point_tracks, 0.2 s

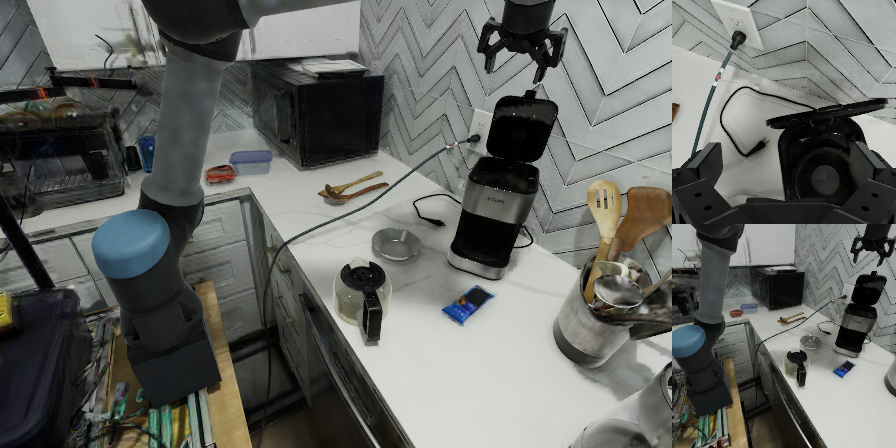R 355 -302 667, 25 47 84, 77 44 -47, 85. Camera 570, 1 -83 -56
0: (527.1, 13.4, 0.566)
1: (487.4, 68.1, 0.692)
2: (540.6, 79.7, 0.642)

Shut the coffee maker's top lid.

0: (554.0, 17.8, 0.574)
1: (509.4, 70.9, 0.701)
2: (566.7, 76.1, 0.657)
